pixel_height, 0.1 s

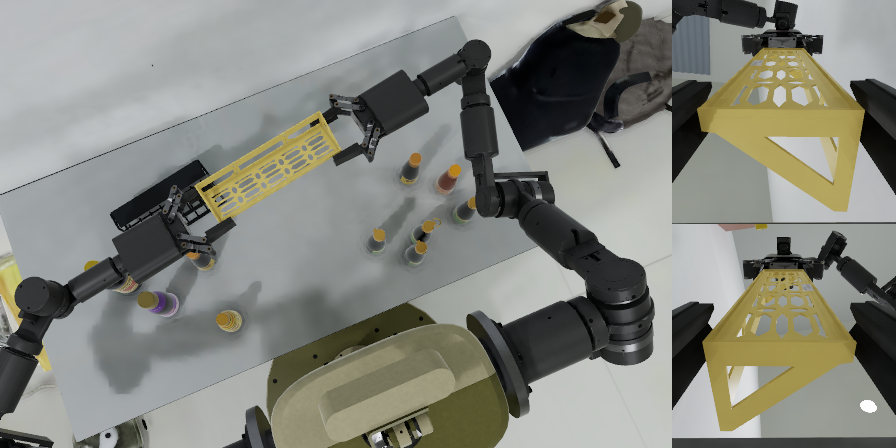R -18 1169 367, -85 0 -52, 52 -14 -84, 69. L -204 1167 253, 85 -2 53, -52 15 84, 69. Camera 1503, 0 98 18, 100 0 0

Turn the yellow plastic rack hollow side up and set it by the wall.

R324144334500500500485 L222204336500500500482
